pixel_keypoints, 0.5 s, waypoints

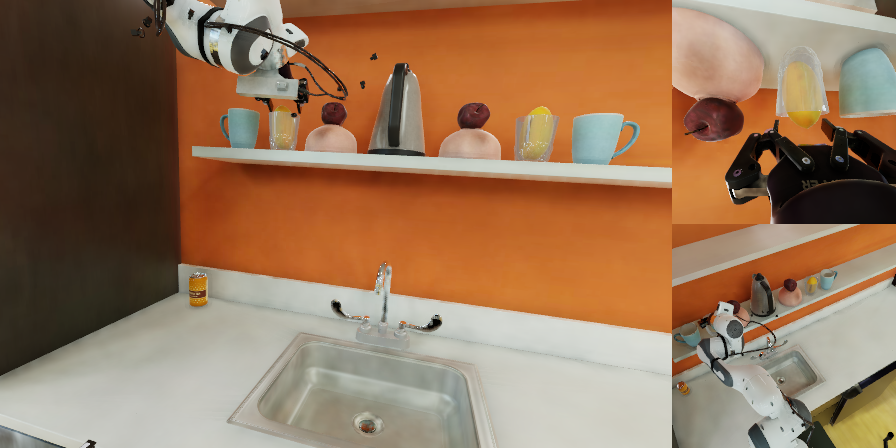R -137 -311 888, 5 37 93, -99 -8 8, 74. Camera 576, 5 -99 -16

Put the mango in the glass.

R435241419466304429425301431
